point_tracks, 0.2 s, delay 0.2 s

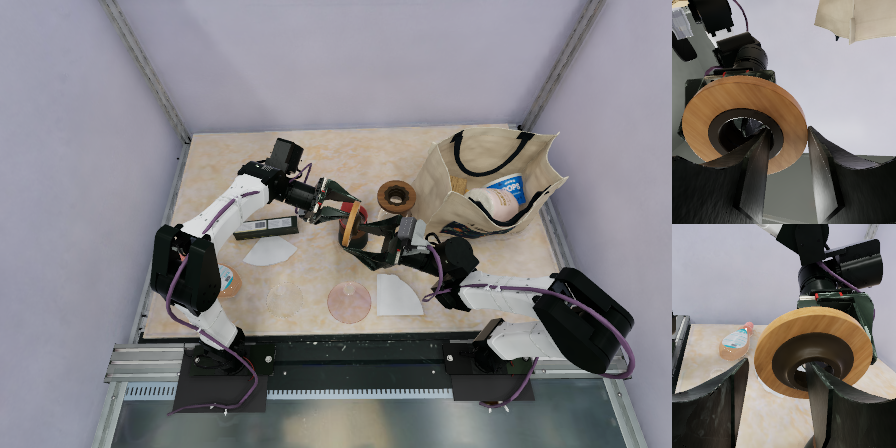R 38 30 777, -93 -34 -11, 29 -90 32, 50. L 36 -33 807, 93 33 17, 28 -92 27, 32. Camera 942, -4 -51 -86
0: (405.8, 256.6, 0.791)
1: (349.5, 253.5, 0.766)
2: (358.5, 223.1, 0.789)
10: (300.8, 190.0, 0.786)
11: (355.4, 198.3, 0.814)
12: (349.0, 220.0, 0.800)

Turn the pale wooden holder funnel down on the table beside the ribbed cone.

0: (416.1, 260.9, 0.790)
1: (359.9, 257.8, 0.766)
2: (368.6, 227.5, 0.789)
10: (300.9, 190.0, 0.787)
11: (353.6, 205.0, 0.810)
12: (351.1, 213.3, 0.805)
